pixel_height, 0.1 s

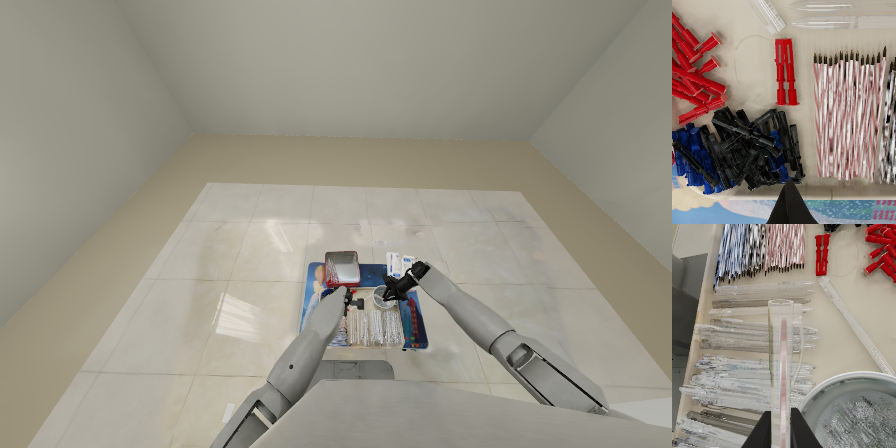R 229 890 248, -64 70 -33, -7 37 93, 9. L 16 920 222, -3 100 7, -6 7 -100, 0. Base. Camera 1029, 0 80 60, 100 0 0

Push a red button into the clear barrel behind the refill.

R384298139500500500491 L338307102495499498500 B500500500
